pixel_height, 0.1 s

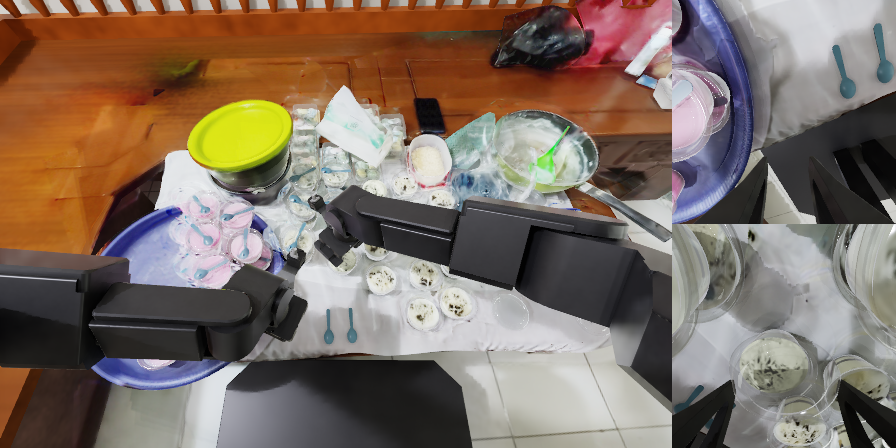R 25 607 288, 0 100 1, 71 -1 70, 79. L -100 556 120, 0 100 0, 92 0 -39, 30. Base. Camera 675, 0 87 50, 100 0 0

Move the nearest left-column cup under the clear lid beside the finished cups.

R347248065501501500494 L279320119500500500499 B500500500
